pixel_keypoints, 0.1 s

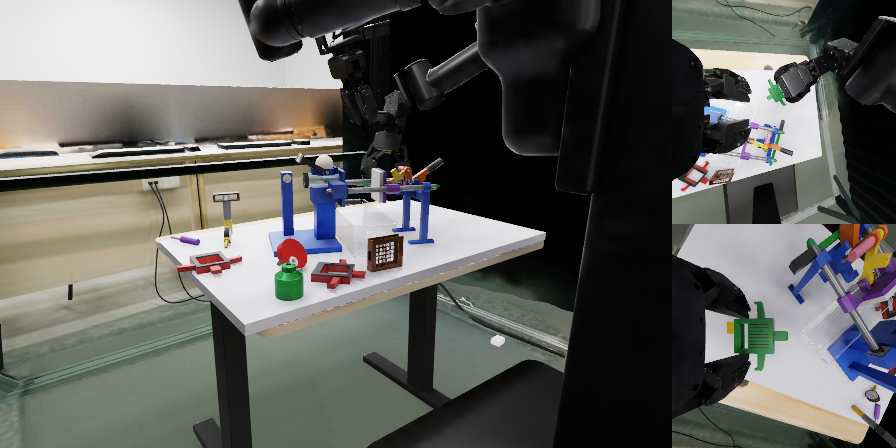R 128 -98 1255, -19 98 2, -89 -18 43, 64. L 67 -253 1064, 31 84 44, 48 26 -84, 33. Camera 313, 0 -96 -26

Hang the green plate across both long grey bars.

R552380497548442497535438484 L501265510525336513511335516
